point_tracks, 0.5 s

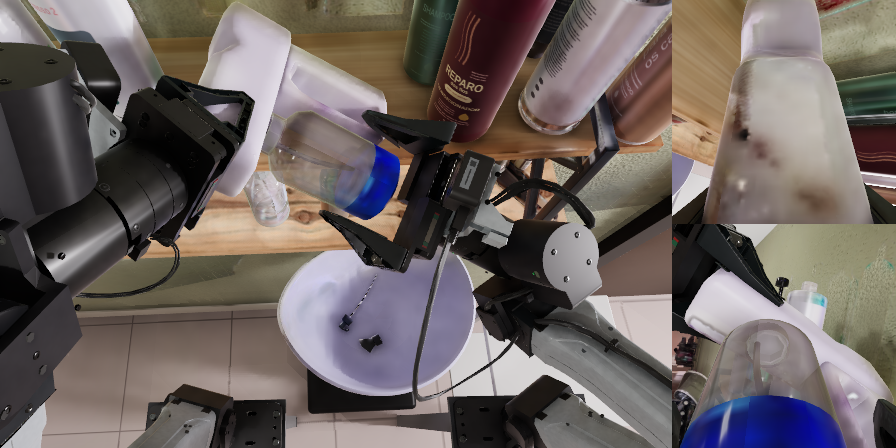R 18 -50 430, -86 -42 -30, 39 -91 15, 97. L -91 -76 384, 37 -52 77, 52 -57 -63, 55. Camera 783, 0 -38 -93
0: (459.5, 224.0, 0.466)
1: (331.3, 227.8, 0.421)
2: (380.4, 112.7, 0.439)
10: (117.2, 202.0, 0.292)
11: (242.3, 95.6, 0.360)
12: (207.6, 160.7, 0.408)

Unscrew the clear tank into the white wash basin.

0: (454.2, 225.6, 0.466)
1: (325.5, 231.7, 0.421)
2: (374.1, 114.9, 0.439)
10: (117.2, 202.1, 0.292)
11: (232.0, 114.9, 0.373)
12: (216.2, 144.7, 0.395)
